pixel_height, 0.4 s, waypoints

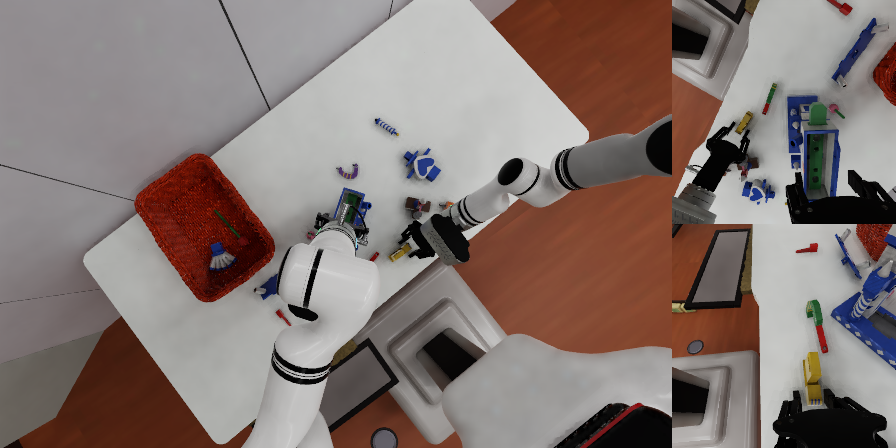R 176 807 21, -40 87 -30, -59 1 80, 33. L 12 624 59, 8 97 25, -95 0 30, 61. Camera 825, 0 100 9, 100 0 0

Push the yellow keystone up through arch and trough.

R409246018500501500467 L343224201500500500501
